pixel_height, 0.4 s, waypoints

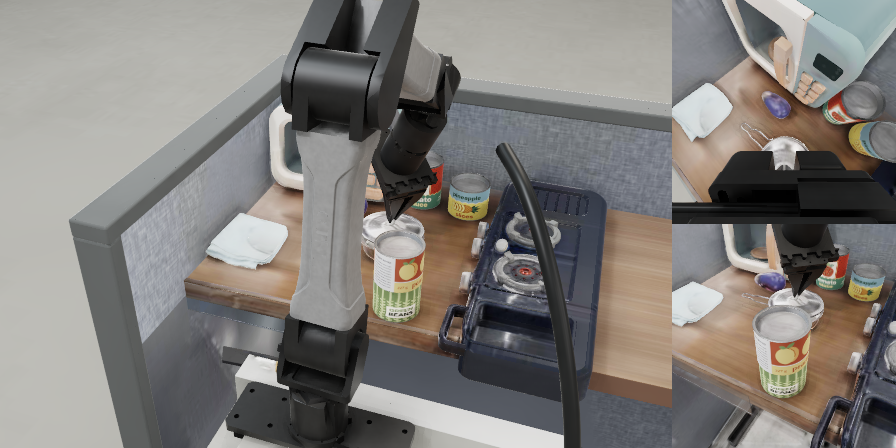R 81 567 892, -24 85 47, 91 2 42, 2. Camera 629, 0 55 84, 100 0 0

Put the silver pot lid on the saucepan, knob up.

R392220054501500499498
